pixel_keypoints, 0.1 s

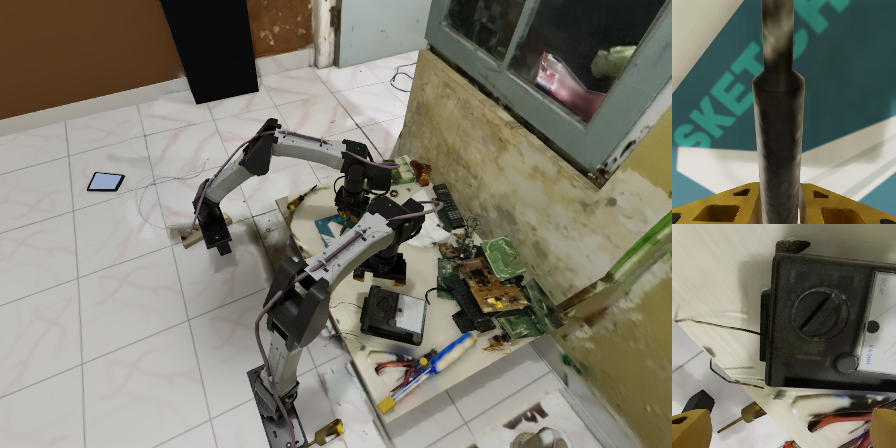R 102 134 867, -1 61 79, 99 14 -9, 63. L 46 -24 1116, -3 60 80, 90 37 -24, 13. Camera 938, 0 -60 -80

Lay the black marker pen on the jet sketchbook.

R547542500523578500560586500 L521461506522500506515497504
